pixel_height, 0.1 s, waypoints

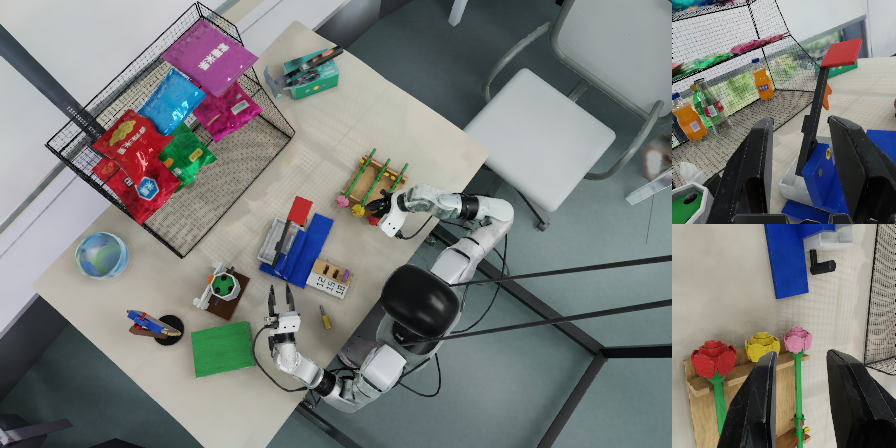R 99 1185 388, -69 72 4, -65 -64 42, 27. L -134 1134 171, -13 -6 99, 95 28 14, 30. Camera 1331, 0 96 28, 100 0 0

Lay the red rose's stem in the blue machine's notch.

R382205125507507491499 L289285195502513505499
